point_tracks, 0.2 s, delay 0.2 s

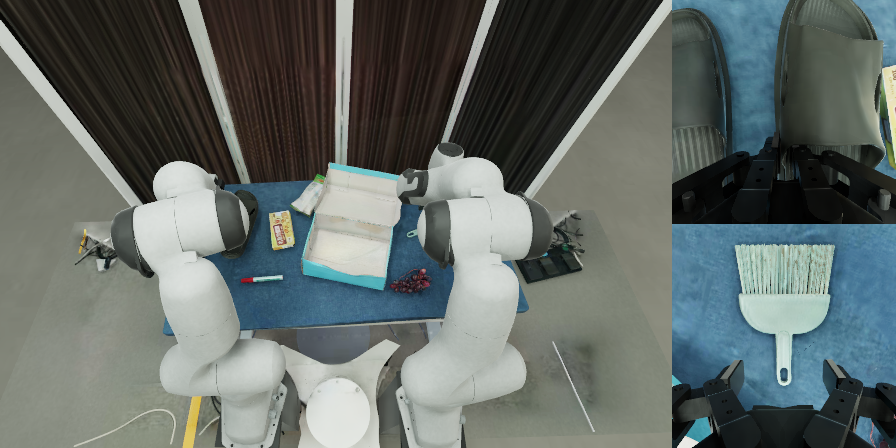R 317 -28 1275, 2 54 84, 37 78 -51, 70. L -391 -11 1272, 9 37 92, 100 -1 -10, 7. Camera 1164, 0 -53 -85
0: (434.3, 195.1, 1.174)
1: (420.8, 206.3, 1.298)
2: (433.6, 226.1, 1.252)
10: (209.3, 206.4, 1.161)
11: (227.3, 220.7, 1.271)
12: (219.7, 220.8, 1.273)

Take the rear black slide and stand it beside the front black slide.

0: (433.6, 196.6, 1.171)
1: (419.9, 207.1, 1.296)
2: (432.5, 227.3, 1.251)
10: (213.5, 213.6, 1.213)
11: (229.1, 226.5, 1.324)
12: (223.7, 226.9, 1.325)
